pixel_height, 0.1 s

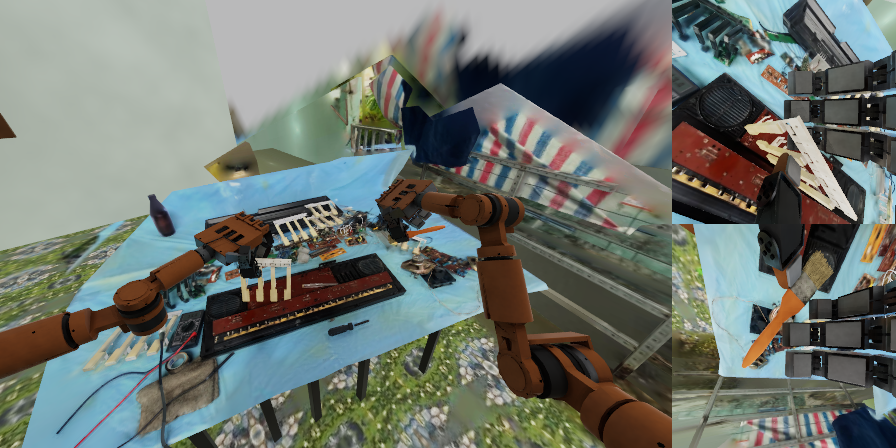R 227 406 623, 49 85 -19, -48 8 -87, 13, tips -137 -56 127, -142 -98 115, -84 -96 111, -64 -122 100. L -250 478 541, -11 99 -6, -31 2 95, 12, tips -135 69 119, -112 84 115, -85 106 114, -63 132 103. Base. Camera 609, 0 50 86, 100 1 0

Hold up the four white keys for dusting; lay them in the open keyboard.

R407235202500500500498t500500500i499499501m500500500r500500500 L256270128500500500499t500500500i500500500m501499500r501499500 B500500500
